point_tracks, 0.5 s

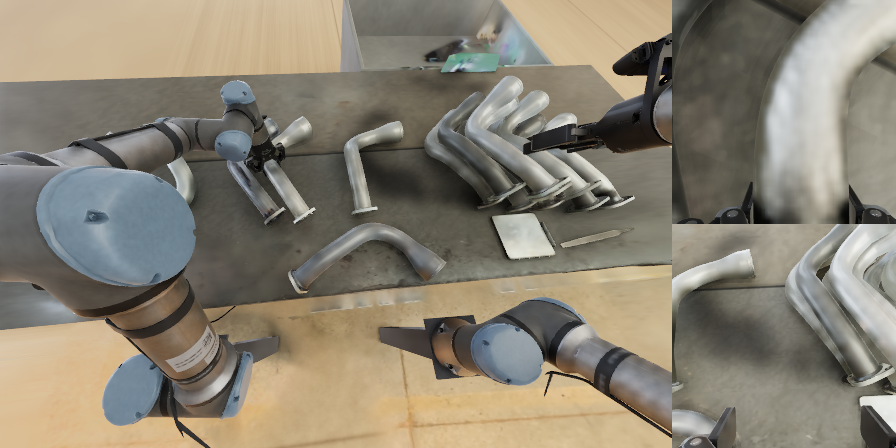R 421 -151 440, -4 -8 100, 100 -4 3, 88. L -243 -206 836, 2 39 92, 85 -49 19, 59. Camera 749, 3 -42 -91
0: (627.2, 126.9, 0.320)
1: (519.9, 149.5, 0.438)
2: (571.8, 148.0, 0.442)
10: (261.7, 147.4, 0.726)
11: (281.4, 165.3, 0.844)
12: (262.8, 174.5, 0.829)

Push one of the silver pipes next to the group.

10: (262.0, 148.4, 0.729)
11: (283.2, 165.2, 0.848)
12: (261.4, 176.0, 0.831)
